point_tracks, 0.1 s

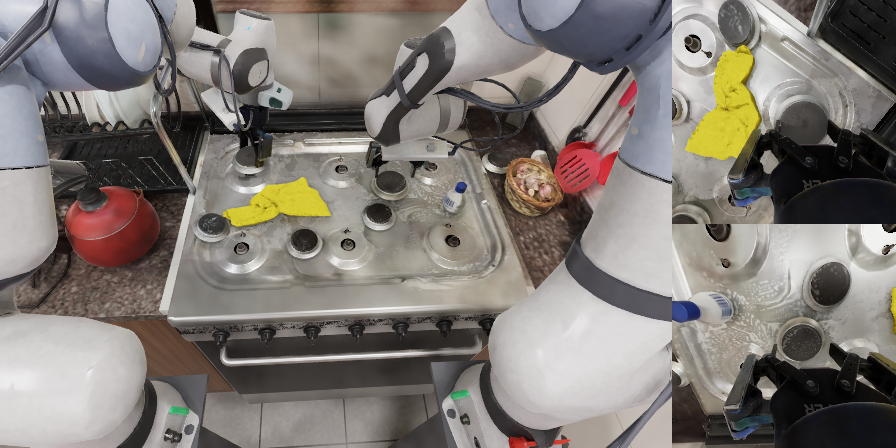R 147 -123 930, -2 58 81, -100 2 -4, 88. L -223 -176 961, -19 69 70, -62 -63 47, 79. Camera 719, 3 -59 -80
0: (401.7, 139.6, 0.832)
1: (414.7, 175.6, 0.932)
2: (372.7, 176.0, 0.928)
10: (252.6, 116.4, 0.878)
11: (242.0, 147.3, 0.984)
12: (261.1, 167.9, 0.938)

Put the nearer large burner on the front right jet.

0: (402.5, 138.2, 0.837)
1: (415.2, 174.8, 0.936)
2: (373.5, 175.6, 0.930)
10: (250.7, 117.8, 0.870)
11: (244.4, 152.5, 0.969)
12: (255.7, 164.9, 0.942)
